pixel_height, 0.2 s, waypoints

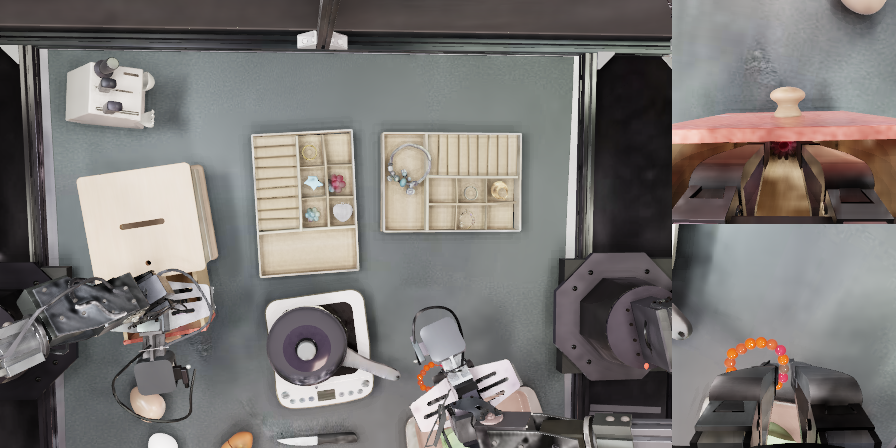R 230 802 -286, 2 100 1, 90 -2 44, 8. L -185 835 -186, 3 97 -25, -99 0 -14, 20. Camera 868, 7 99 -7, 100 -7 0

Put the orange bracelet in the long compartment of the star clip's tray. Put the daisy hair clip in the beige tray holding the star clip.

R444368101500501500492 L170312061500499500480
